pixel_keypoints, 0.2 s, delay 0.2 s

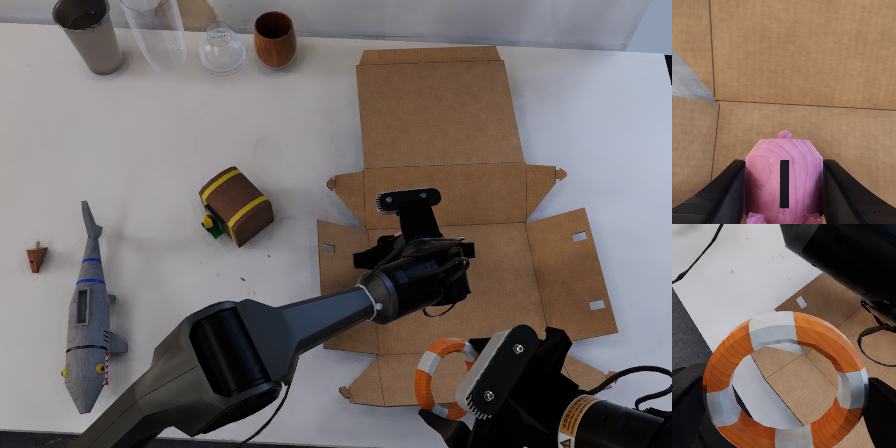R 121 157 598, -54 -5 84, 62 -70 36, 82. L 100 36 891, -7 -7 100, 99 -8 6, 39. Camera 857, 2 -44 -90

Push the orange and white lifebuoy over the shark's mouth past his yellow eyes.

R724795501596791504645685497 L583558511582539510550543510
